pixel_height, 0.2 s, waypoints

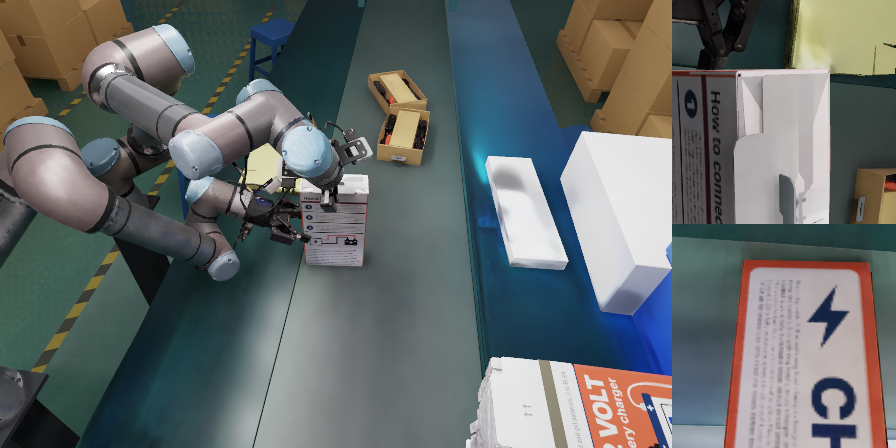R -70 848 823, 90 43 -4, 5 0 100, 69. L 0 647 782, 16 74 65, 4 -66 75, 87. Camera 961, 0 71 70, 100 0 0

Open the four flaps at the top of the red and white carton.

R309229113500499500459 L336181308500499500500
